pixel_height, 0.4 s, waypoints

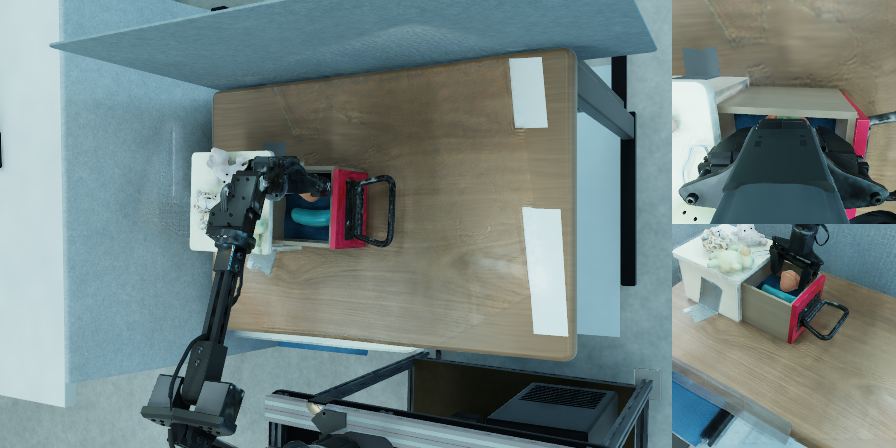R -533 835 50, -14 99 1, 99 14 -4, 49. Camera 913, -50 87 0, 87 50 0

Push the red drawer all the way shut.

R292187123500500500499
